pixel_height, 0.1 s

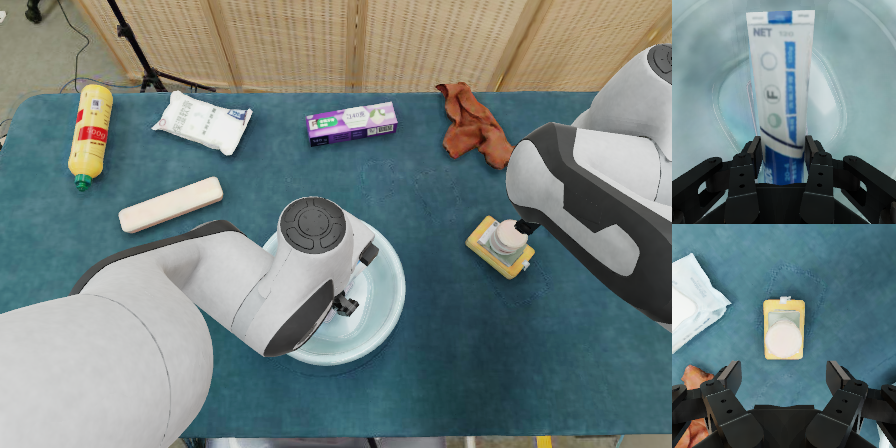R 318 655 283, 0 100 0, -68 0 -73, 75. L -23 764 171, 0 100 0, 76 0 -65, 37. Camera 852, 0 93 37, 100 0 0

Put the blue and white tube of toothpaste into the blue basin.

R537209197500500500499 L324294080500500500463
